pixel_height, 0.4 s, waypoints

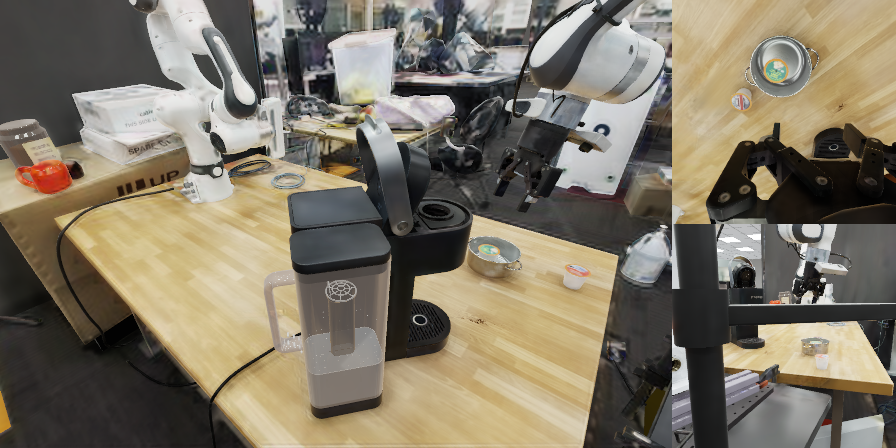R 367 321 635, -27 96 -6, 16 -2 -99, 78. Camera 527, -2 50 87, 100 3 0

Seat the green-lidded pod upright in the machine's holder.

R504207172502497492501
